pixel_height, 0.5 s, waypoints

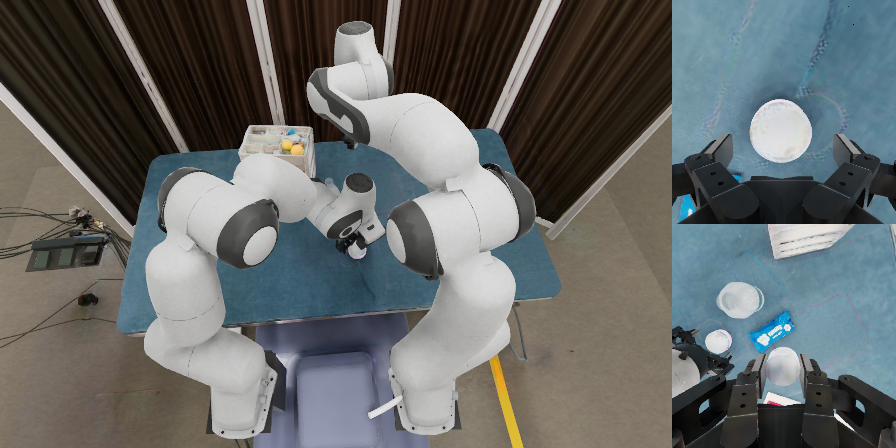R 27 783 738, 0 100 0, 27 0 96, 28. L 42 1062 549, 0 100 0, -82 0 -57, 85. Camera 1118, -2 86 51, 100 2 0

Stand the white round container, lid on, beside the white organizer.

R352139336500500500472 L357249022500500500500
